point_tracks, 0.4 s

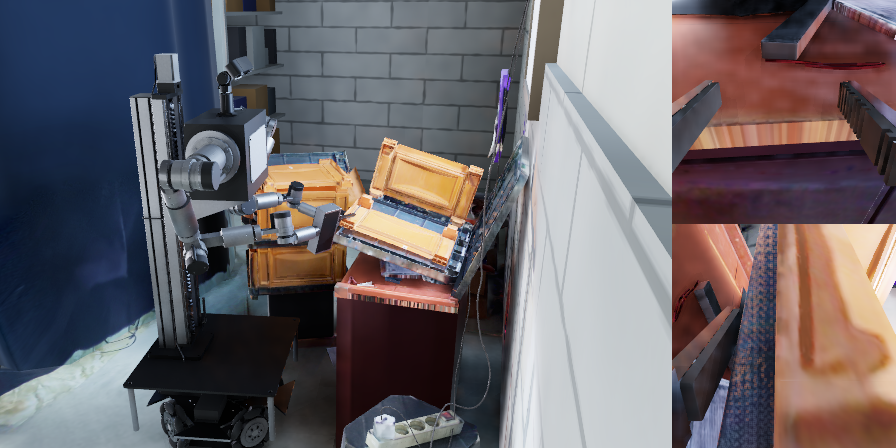R 51 -10 2055, 68 -19 71, 22 -87 -45, 40. L 106 35 2277, 90 38 -21, -34 33 -88, 56. Camera 840, 0 -94 -34
0: (326.9, 227.9, 1.969)
1: (348.6, 228.6, 2.068)
2: (352.7, 213.5, 2.041)
10: (335.5, 221.4, 2.302)
11: (360.6, 236.5, 2.243)
12: (366.6, 229.8, 2.310)

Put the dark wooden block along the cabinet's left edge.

0: (326.9, 227.9, 1.969)
1: (350.0, 223.6, 2.059)
2: (351.3, 218.6, 2.050)
10: (355.6, 219.9, 2.300)
11: (377.4, 238.1, 2.232)
12: (385.9, 231.7, 2.294)
